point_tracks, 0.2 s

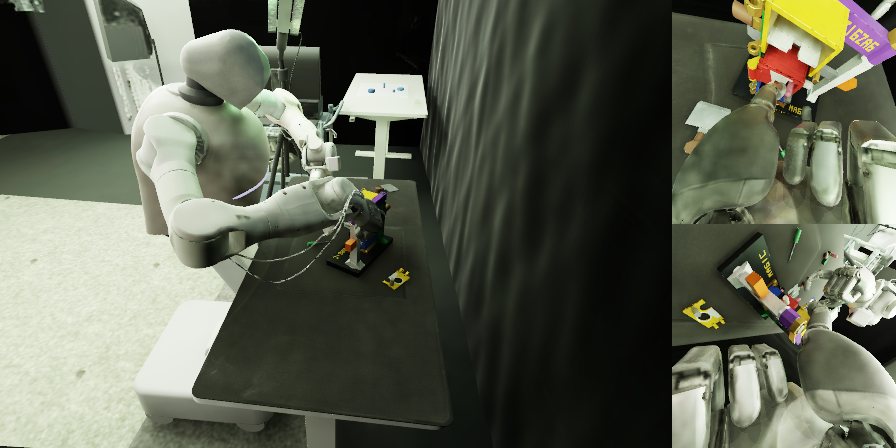R 65 1 1152, -17 40 90, -95 -32 -4, 94, tips -67 -41 197, -70 -153 196, -28 -79 96, -7 -84 89, 10 -90 78. L 22 -45 1329, 76 60 -24, -64 64 -42, 41, tips -46 69 196, -45 119 196, -25 77 97, -6 79 93, 13 85 83. Camera 816, 0 -85 -53
0: (368.9, 206.4, 1.044)
1: (377.1, 230.8, 1.154)
2: (339.8, 218.2, 1.149)
3: (-0.067, -0.041, 0.197)
4: (-0.070, -0.153, 0.196)
5: (-0.028, -0.079, 0.096)
6: (-0.007, -0.084, 0.089)
7: (0.010, -0.090, 0.078)
10: (315.7, 189.7, 1.358)
11: (336.8, 216.5, 1.316)
12: (348.5, 204.9, 1.342)
13: (-0.046, 0.069, 0.196)
14: (-0.045, 0.119, 0.196)
15: (-0.025, 0.077, 0.097)
16: (-0.006, 0.079, 0.093)
17: (0.013, 0.085, 0.083)

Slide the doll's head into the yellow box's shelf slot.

0: (368.9, 206.4, 1.044)
1: (377.3, 230.9, 1.155)
2: (339.7, 218.2, 1.149)
10: (315.6, 189.7, 1.357)
11: (336.4, 216.7, 1.315)
12: (348.7, 204.5, 1.342)
14: (-0.044, 0.118, 0.196)
15: (-0.026, 0.077, 0.097)
